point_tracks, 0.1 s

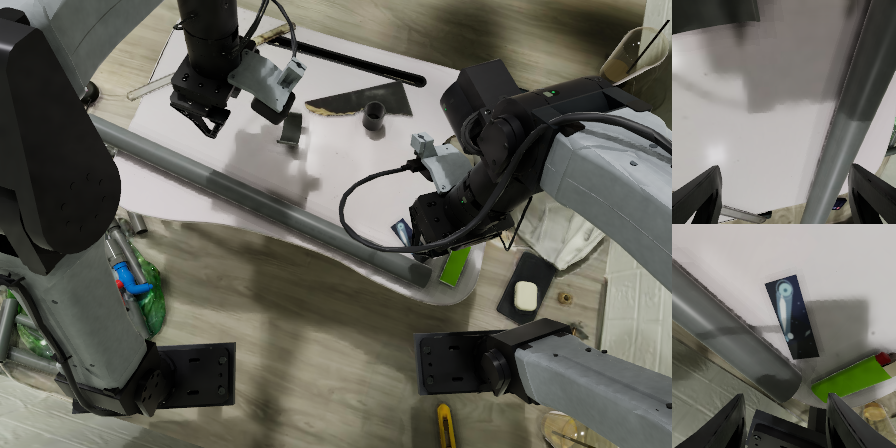R 129 22 505, -20 41 89, 92 -24 32, 47. L -158 -159 529, -18 38 91, -28 87 -42, 73. Camera 569, 2 -23 -97
0: (482.7, 197.7, 0.398)
1: (411.7, 247.2, 0.494)
2: (454.5, 234.1, 0.516)
10: (212.3, 38.2, 0.421)
11: (207.8, 135.2, 0.510)
12: (234.9, 85.2, 0.549)

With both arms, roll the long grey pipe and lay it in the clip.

0: (468.2, 188.6, 0.398)
1: (400.0, 251.8, 0.484)
2: (437.7, 227.5, 0.517)
10: (188.8, 43.7, 0.425)
11: (175.1, 138.7, 0.505)
12: (208.5, 95.6, 0.551)
